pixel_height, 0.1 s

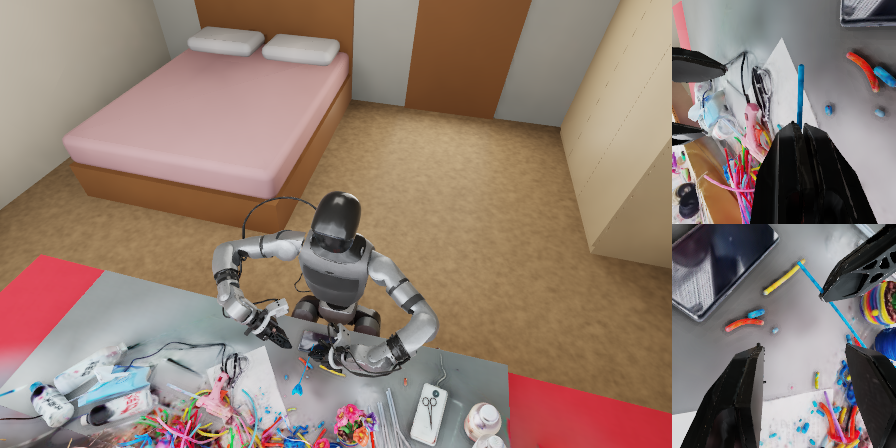R -139 996 514, 69 70 -19, 33 -53 -78, 45. L -69 1025 486, -75 59 31, 57 81 -16, 2. Camera 1141, 0 71 70, 100 0 0

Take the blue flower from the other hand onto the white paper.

R287342145500500500501 L311355121500500501498
